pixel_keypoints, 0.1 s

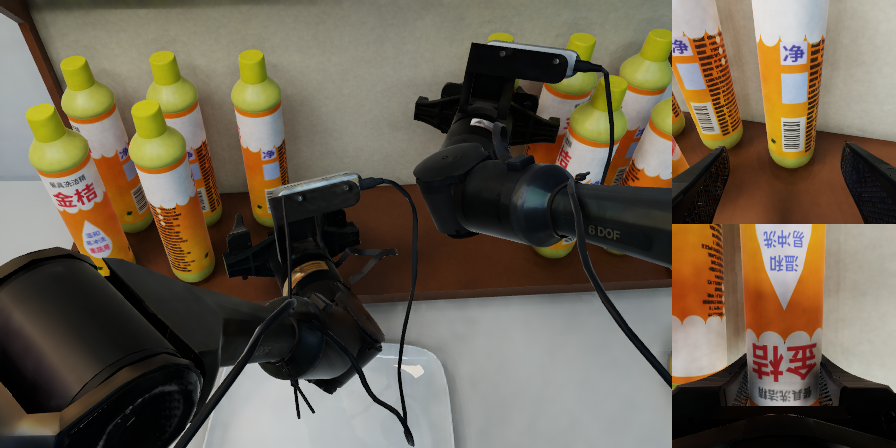R 175 -146 632, 33 -54 77, -94 -22 25, 46. L -68 -8 646, -34 -49 80, 94 -23 25, 77. Camera 550, -1 -69 -72

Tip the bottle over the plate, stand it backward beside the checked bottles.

R642364493666296501646292483 L478571494489467494404498495
